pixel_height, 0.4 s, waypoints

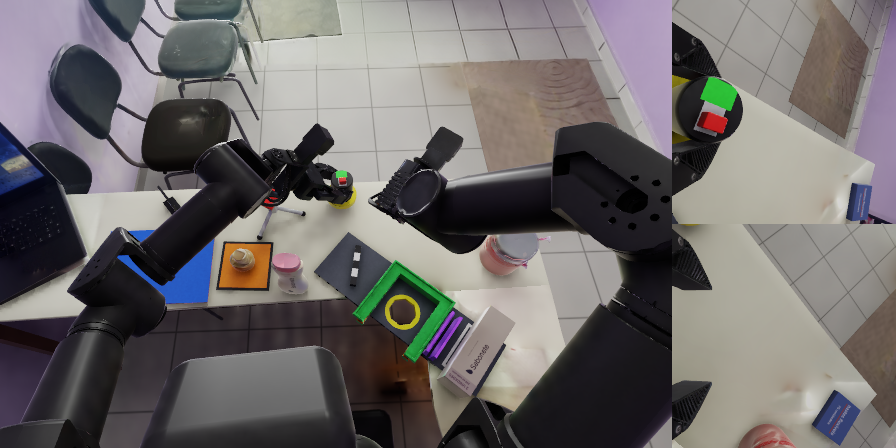R 178 766 418, 27 91 32, 77 0 -64, 80. L 16 837 524, 63 71 31, 45 -1 -89, 54. Camera 919, 0 89 45, 100 0 0

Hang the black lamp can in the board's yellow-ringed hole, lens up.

R418210153500500500501 L342182094501500499459
